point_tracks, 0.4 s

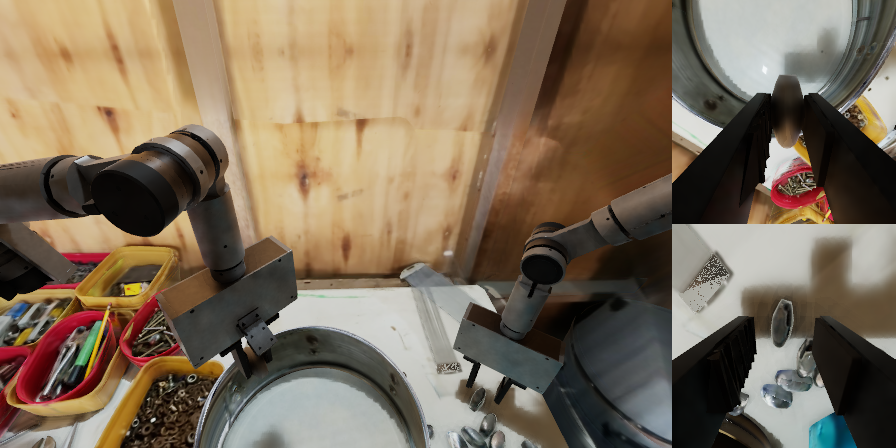R 277 299 593, 1 82 57, 82 32 -48, 40. L -114 184 442, 2 82 57, -71 41 -57, 22. Base. Camera 638, -1 -83 -56
0: (504.5, 346.2, 0.525)
1: (469.1, 376.6, 0.607)
2: (503.0, 394.8, 0.579)
10: (236.3, 297.5, 0.373)
11: (239.7, 367.7, 0.430)
12: (266.0, 347.9, 0.454)
base: (0.000, 0.000, 0.000)

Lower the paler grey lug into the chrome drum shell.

0: (503.1, 350.1, 0.530)
1: (468.5, 380.2, 0.612)
2: (502.3, 398.4, 0.583)
10: (236.2, 297.6, 0.373)
11: (247.0, 362.4, 0.436)
12: (259.5, 353.0, 0.447)
